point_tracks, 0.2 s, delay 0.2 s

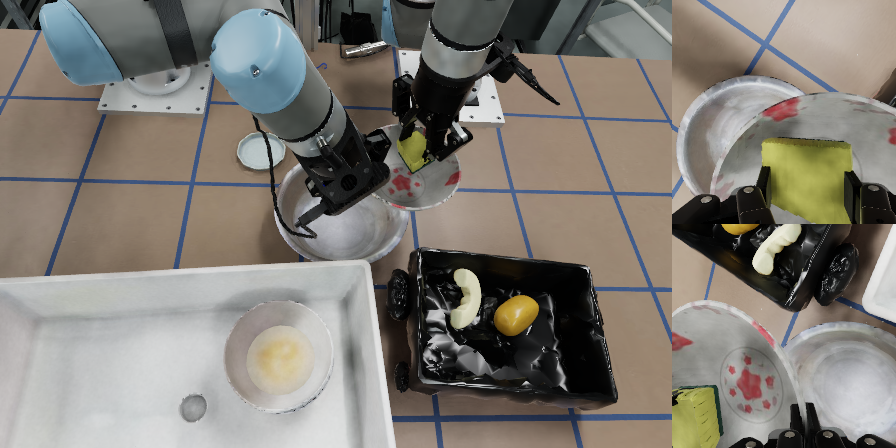R 42 -61 647, 36 27 89, -82 54 18, 6. L 123 -117 670, -10 48 87, 58 74 -34, 47. Camera 798, 6 -50 -86
0: (334.7, 149.5, 0.540)
1: (371.5, 178.3, 0.645)
2: (356.9, 188.0, 0.649)
10: (439.3, 90.5, 0.566)
11: (429.8, 163.2, 0.659)
12: (401.9, 133.9, 0.682)

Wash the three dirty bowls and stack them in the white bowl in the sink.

0: (334.7, 149.3, 0.540)
1: (369.8, 179.2, 0.645)
2: (358.6, 186.7, 0.649)
10: (437.4, 110.2, 0.572)
11: (412.0, 174.9, 0.665)
12: (401.6, 162.4, 0.675)
